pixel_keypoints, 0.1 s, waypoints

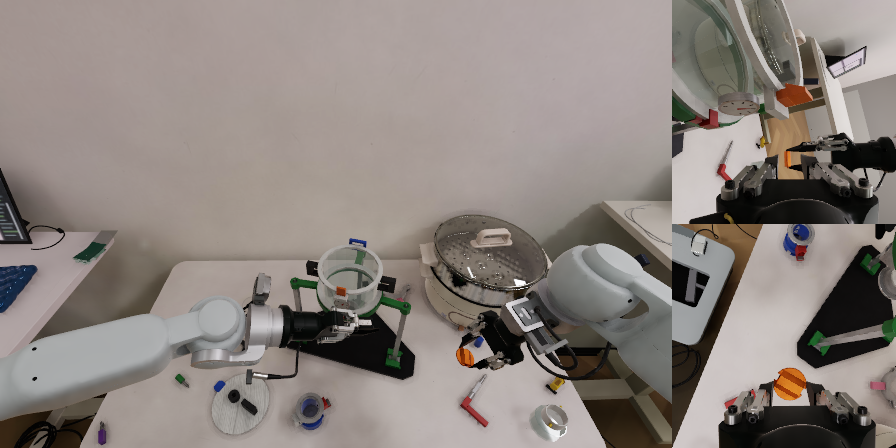R 261 261 625, -24 64 73, -31 -77 56, 37. L 78 197 603, 93 13 35, 36 -57 -74, 25. Camera 833, -1 -76 -65

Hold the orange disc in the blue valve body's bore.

R643642489611687506606673473 L481652500545649503536658496
